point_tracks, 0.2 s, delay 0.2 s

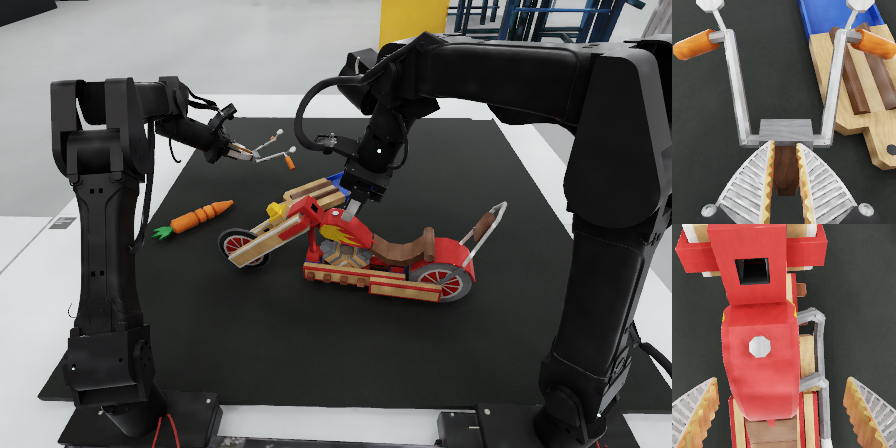R 28 -39 611, -31 64 70, 23 -66 71, 62. L -219 -168 863, 71 21 67, 43 62 -66, 11. Camera 566, -1 -75 -66
0: (381.1, 143.7, 0.527)
1: (347.7, 216.3, 0.581)
2: (357.4, 186.3, 0.640)
10: (195.0, 134.2, 0.783)
11: (245.7, 156.6, 0.853)
12: (242.2, 150.2, 0.874)

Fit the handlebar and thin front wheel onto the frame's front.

0: (402.0, 139.1, 0.533)
1: (336.9, 184.5, 0.585)
2: (359.2, 174.5, 0.638)
10: (184.6, 121.6, 0.713)
11: (243.1, 146.7, 0.765)
12: (242.9, 141.6, 0.779)
